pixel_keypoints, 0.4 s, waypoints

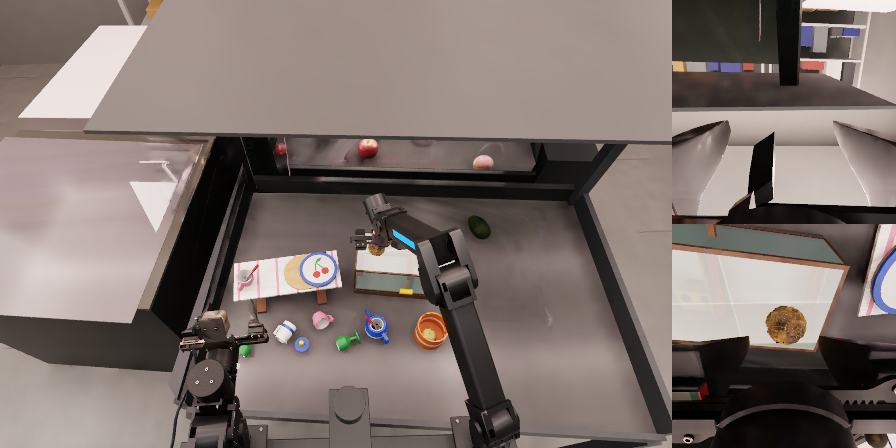R 128 61 1155, 1 26 96, -100 2 0, 72. L -223 174 815, -7 -75 65, -100 10 0, 84. Camera 1219, -2 -57 -82

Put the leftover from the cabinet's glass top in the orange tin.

R546520544558532540526534540 L388708500
